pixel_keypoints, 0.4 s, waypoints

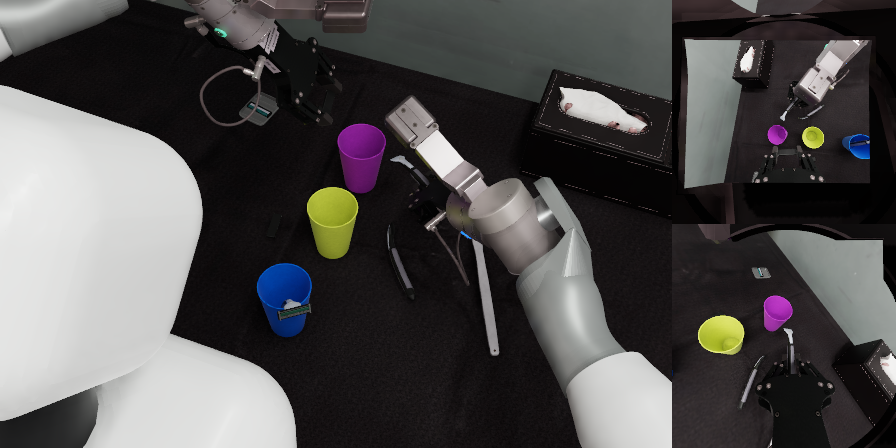R 113 -49 1095, -24 -21 95, 79 -61 6, 13. L -11 -143 1021, 55 45 70, -22 89 -40, 38. Camera 938, 0 -60 -80

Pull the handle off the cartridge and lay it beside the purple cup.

R616465544581456543594446543 L424243509494339507495320495
